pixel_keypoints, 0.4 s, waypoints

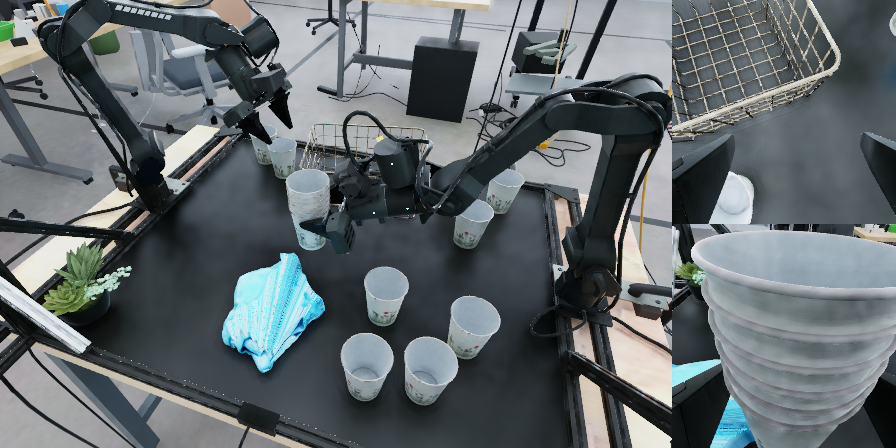R -44 -23 701, -92 11 37, 21 -66 72, 72. L -129 -205 857, 53 79 32, -46 58 -68, 79. Camera 593, 0 -74 -67

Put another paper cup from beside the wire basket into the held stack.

R539469500470506503482460497 L409291625425369620449343616
